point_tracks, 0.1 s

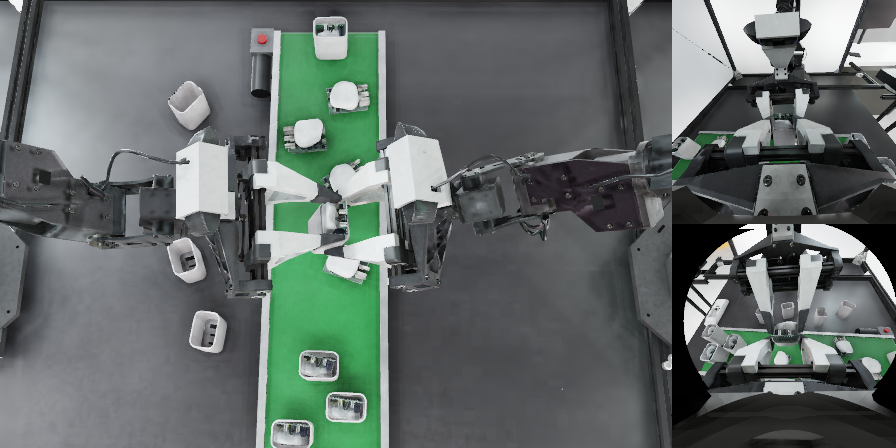R -2 5 699, -87 19 45, -7 -96 28, 42. L -5 -6 660, 96 1 29, 7 97 -25, 34. Camera 817, -2 -28 -96
0: (441.5, 205.1, 0.646)
1: (335.9, 257.3, 0.691)
2: (331.8, 200.7, 0.708)
10: (208.8, 216.4, 0.625)
11: (332.9, 244.5, 0.653)
12: (329.5, 192.0, 0.666)

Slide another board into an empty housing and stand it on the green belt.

0: (441.6, 205.4, 0.646)
1: (334.6, 238.1, 0.697)
2: (333.3, 219.9, 0.702)
10: (208.2, 216.7, 0.627)
11: (330.9, 228.0, 0.659)
12: (329.5, 208.7, 0.665)
